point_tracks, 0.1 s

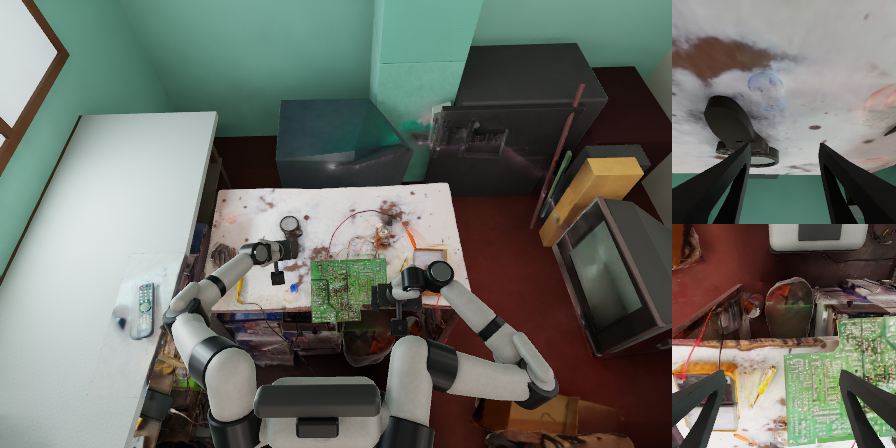R 165 236 1120, 2 52 86, -100 0 2, 89. L -202 93 1354, -5 5 100, -99 11 -6, 53. Camera 1239, -3 -53 -85
0: (398.4, 290.8, 1.018)
1: (412.5, 306.5, 1.119)
2: (374.4, 306.2, 1.121)
10: (274.0, 251.5, 1.234)
11: (267.2, 252.0, 1.352)
12: (288.2, 249.6, 1.356)

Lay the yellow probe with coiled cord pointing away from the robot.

10: (267.5, 255.7, 1.218)
11: (262.0, 255.7, 1.337)
12: (283.6, 253.7, 1.339)
